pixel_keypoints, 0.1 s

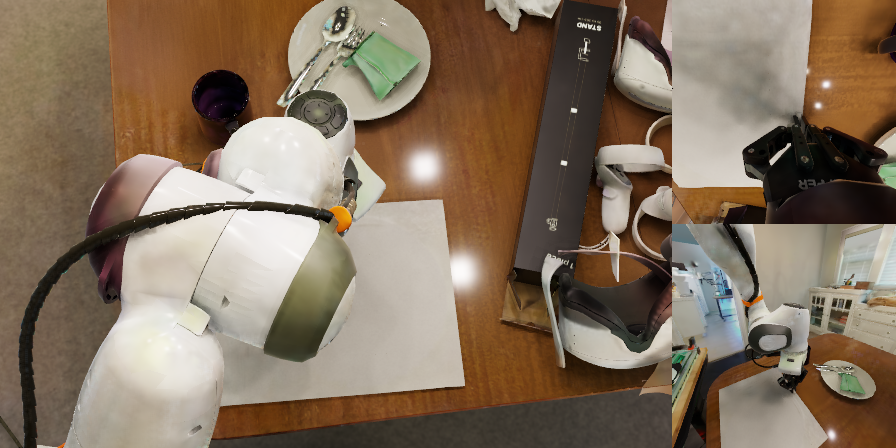R -21 -21 1451, 0 31 95, -8 -95 31, 9. Camera 1390, 0 -31 -95

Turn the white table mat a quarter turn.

R494425502494477503494459501
